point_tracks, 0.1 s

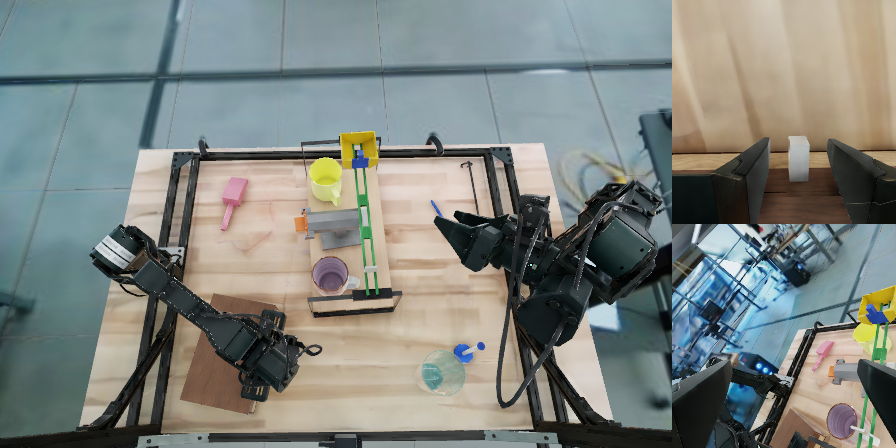R 174 -6 611, -75 -46 46, 57 -12 81, 80. L -150 314 945, 14 42 90, -19 90 -40, 38. Camera 1036, -2 -40 -92
0: (530.1, 260.8, 0.555)
1: (439.7, 224.4, 0.570)
2: (462.8, 216.7, 0.652)
10: (254.9, 351.9, 0.837)
11: (267.9, 372.3, 0.933)
12: (274.3, 346.5, 0.956)

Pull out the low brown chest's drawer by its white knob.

0: (530.1, 260.8, 0.555)
1: (439.6, 224.4, 0.570)
2: (462.8, 216.8, 0.652)
10: (255.9, 352.5, 0.842)
11: (270.8, 364.2, 0.946)
12: (273.0, 355.3, 0.954)
